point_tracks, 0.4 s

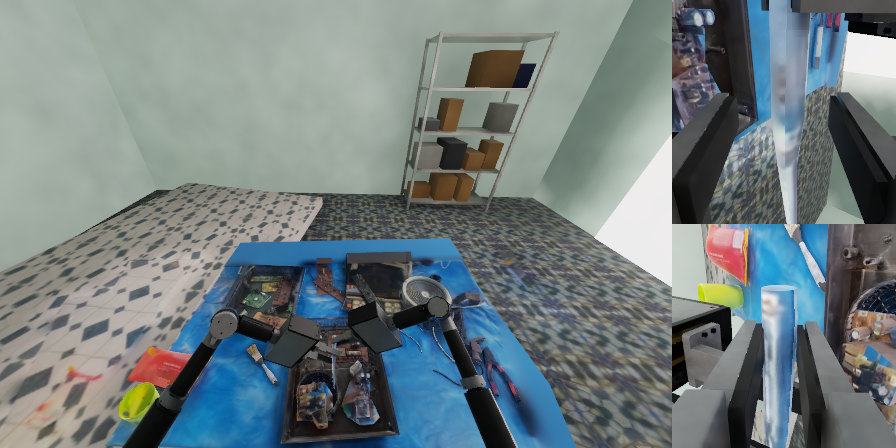R 3 333 647, -85 44 29, 53 72 45, 11. L -11 357 615, 85 46 26, 53 -72 -45, 33. Base. Camera 820, 0 -85 -53
0: (375.4, 328.9, 0.612)
1: (334.3, 339.0, 0.640)
2: (340.1, 344.4, 0.654)
10: (291.7, 342.1, 0.583)
11: (337.0, 351.9, 0.603)
12: (326.8, 361.0, 0.627)
base: (0.000, 0.000, 0.000)

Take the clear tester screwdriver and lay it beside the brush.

0: (375.4, 328.7, 0.612)
1: (332.4, 337.0, 0.636)
2: (342.1, 346.0, 0.659)
10: (292.0, 342.0, 0.583)
11: (334.1, 354.6, 0.611)
12: (330.2, 358.0, 0.620)
